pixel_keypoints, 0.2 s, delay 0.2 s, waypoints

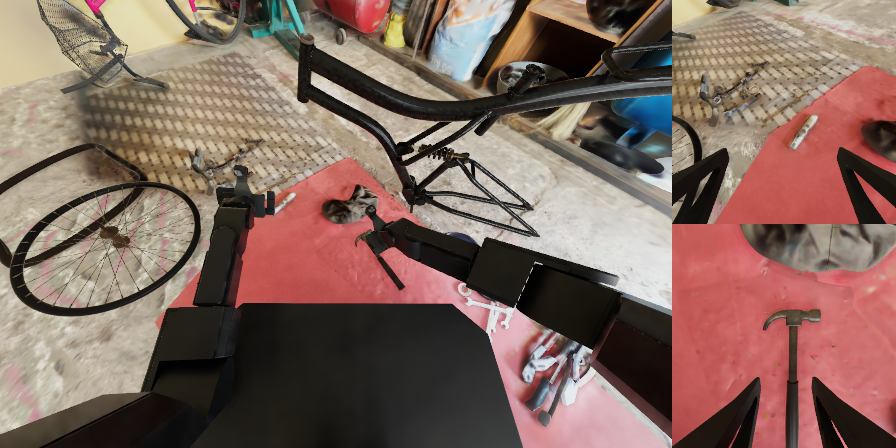R 134 58 726, -19 22 96, 85 -46 27, 46. L -248 -91 634, -10 -49 87, 99 6 15, 99. Base. Camera 770, 0 -49 -87

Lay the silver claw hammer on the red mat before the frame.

R557516499532532497551516501 L406481500438457500396452500 B500500500
